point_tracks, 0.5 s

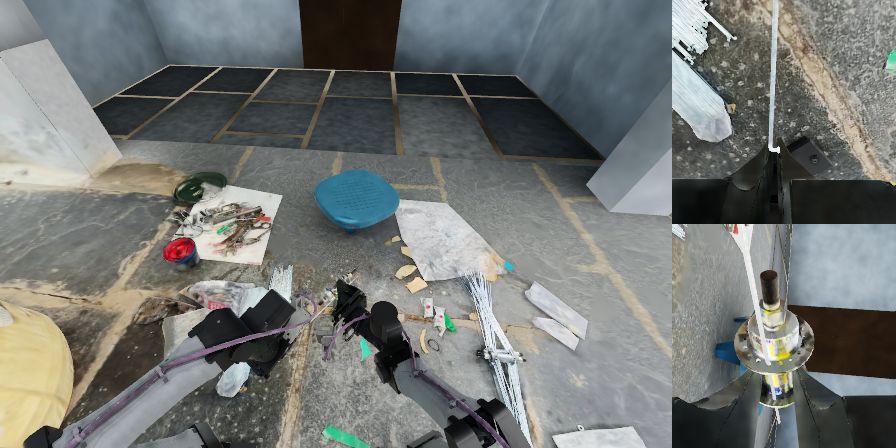R 9 176 748, -72 -40 57, -8 -76 -65, 22. L -151 331 639, 19 51 84, 76 47 -46, 2. Camera 876, 0 -70 -71
0: (374.2, 313.5, 0.681)
1: (340.0, 292.4, 0.762)
2: (338.8, 283.1, 0.735)
10: (248.0, 360.4, 0.539)
11: (274.9, 368.2, 0.634)
12: (268.7, 361.5, 0.644)

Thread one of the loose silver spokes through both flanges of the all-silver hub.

0: (374.3, 313.4, 0.682)
1: (339.3, 290.3, 0.755)
2: (338.8, 285.9, 0.742)
10: (259.0, 348.8, 0.549)
11: (283.8, 356.4, 0.647)
12: (277.8, 350.0, 0.656)
